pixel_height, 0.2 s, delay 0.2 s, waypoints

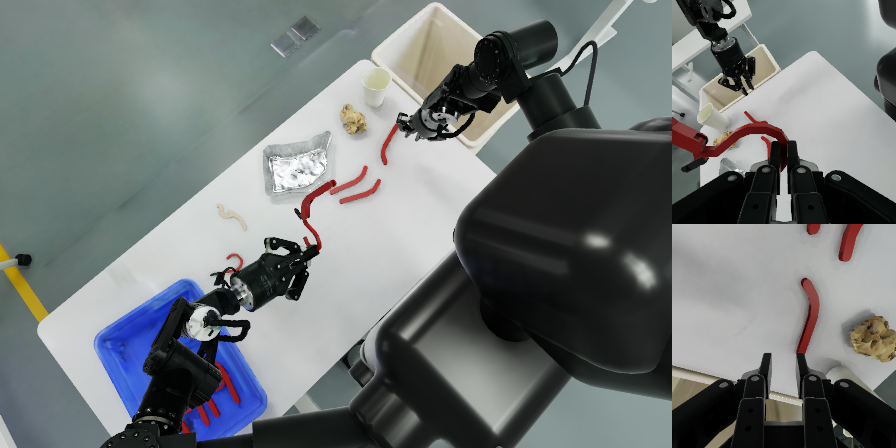R 202 1005 518, -12 97 21, -94 -18 28, 25. L -48 798 163, 68 50 54, 32 46 -83, 8. Camera 1121, 0 96 26, 100 0 0

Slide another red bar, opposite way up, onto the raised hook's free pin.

R414138081501494495502 L311255327499494484492
